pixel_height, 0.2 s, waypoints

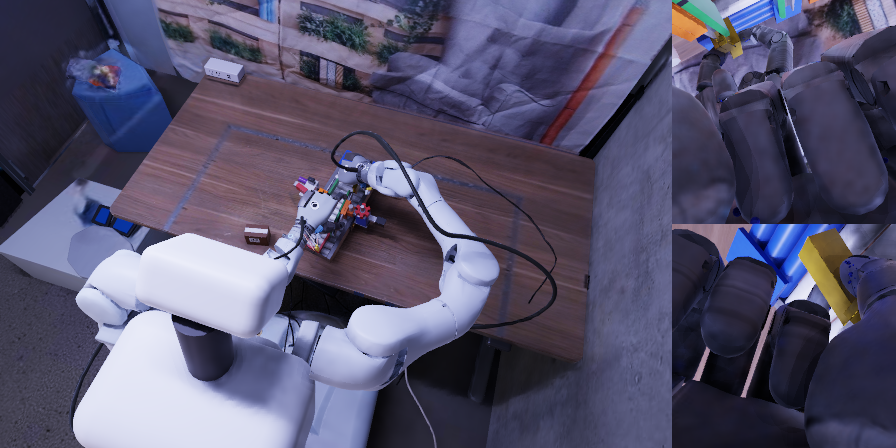R 64 1118 827, 34 80 49, 76 6 -64, 10, tips -45 -154 235, -43 -171 235, -19 -136 143, 4 -133 146, 21 -137 140. L 8 1099 703, 19 84 52, 7 -53 84, 64, tips -89 129 217, -89 206 217, -35 142 113, -14 142 110, 7 145 107. Camera 1221, 0 86 51, 100 0 0

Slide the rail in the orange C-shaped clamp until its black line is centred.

R358181103502501502490m500500500 L340211123500500500503t500501500i501499500m500500500
